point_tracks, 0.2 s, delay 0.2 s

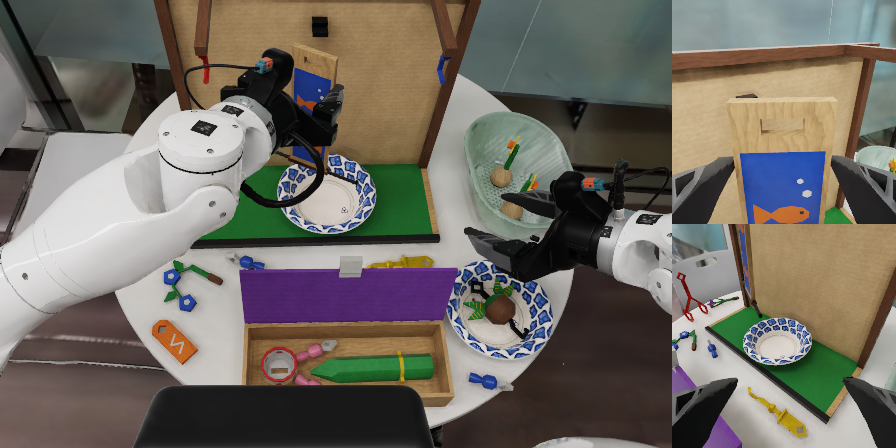R 204 -12 727, -64 -31 71, 72 -56 41, 69. L -30 -188 718, 39 -61 69, 91 38 -18, 60. Camera 847, 6 -53 -84
0: (576.9, 245.2, 0.642)
1: (469.7, 234.0, 0.709)
2: (510.8, 196.3, 0.745)
10: (269.6, 123.9, 0.635)
11: (341.1, 89.5, 0.711)
12: (285.9, 69.4, 0.725)

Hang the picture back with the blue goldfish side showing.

0: (577.0, 245.5, 0.643)
1: (469.6, 234.6, 0.709)
2: (511.0, 196.7, 0.746)
10: (303.1, 127.0, 0.675)
11: (332.8, 78.7, 0.758)
12: (305.4, 74.4, 0.759)
